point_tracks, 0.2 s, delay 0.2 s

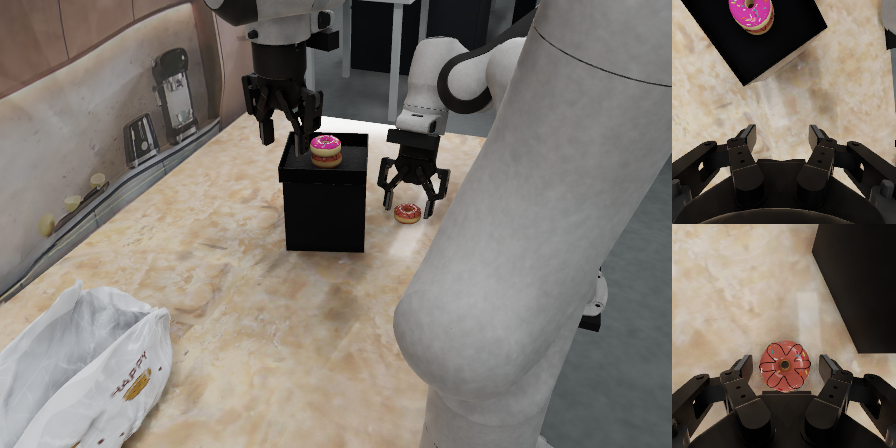R 144 -30 1157, -15 96 23, -91 -22 34, 72. L -78 -125 868, 0 84 55, 79 34 -51, 58. Camera 631, 0 -84 -55
0: (418.5, 150.1, 1.130)
1: (429.8, 214.2, 1.141)
2: (386.0, 204.4, 1.173)
10: (279.8, 62.4, 0.802)
11: (303.9, 148.1, 0.848)
12: (265.2, 134.4, 0.888)

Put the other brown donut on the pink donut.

0: (418.5, 150.1, 1.130)
1: (429.8, 214.2, 1.141)
2: (385.9, 204.3, 1.173)
10: (272.0, 64.2, 0.780)
11: (297.6, 152.0, 0.826)
12: (258.2, 138.0, 0.866)
